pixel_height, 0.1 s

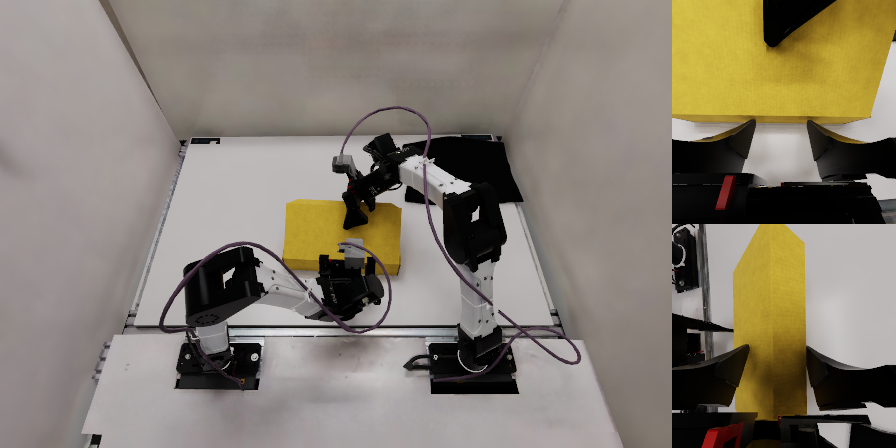R 15 822 567, -79 61 -10, 10 28 95, 84. L 10 882 436, 5 38 93, 100 0 -6, 86. Camera 946, -2 84 54, 100 2 0

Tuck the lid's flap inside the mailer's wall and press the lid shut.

R347207132507501503499 L346267063499501500501
